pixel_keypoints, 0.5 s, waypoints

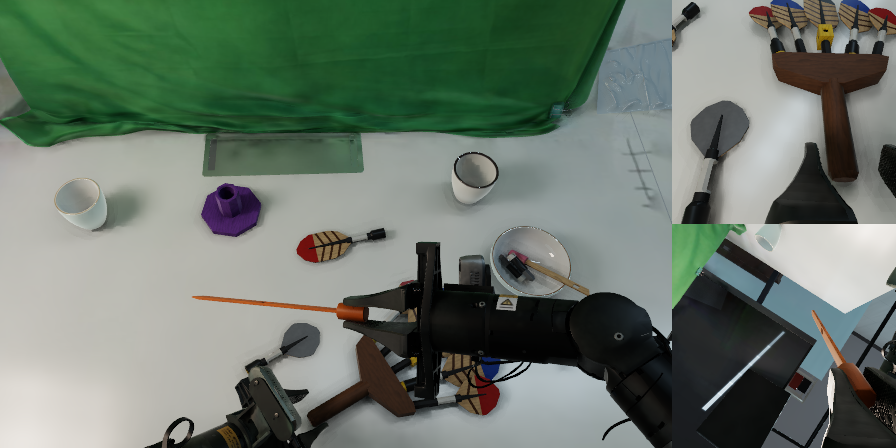R 23 87 547, -91 -2 41, 0 100 4, 15. L -38 257 752, 66 -6 75, 53 74 -42, 45. Camera 824, 2 -51 -86

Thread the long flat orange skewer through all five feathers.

R647649500523617501523647500 L411822506494810501469744504
